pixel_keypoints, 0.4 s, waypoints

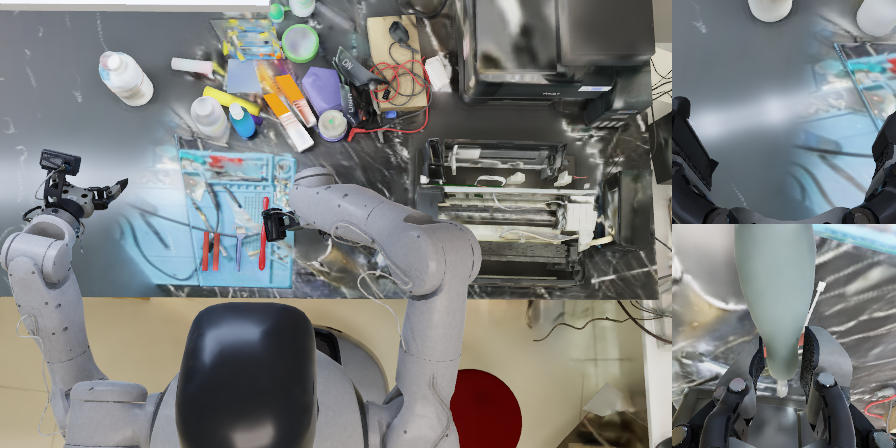R -32 -19 1430, 1 13 99, -19 -97 13, 29. L -499 -106 1334, 16 -68 72, 98 20 -3, 121. Camera 1484, 0 -13 -99

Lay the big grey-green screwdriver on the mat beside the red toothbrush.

R467485499473501501468491498 L236481500
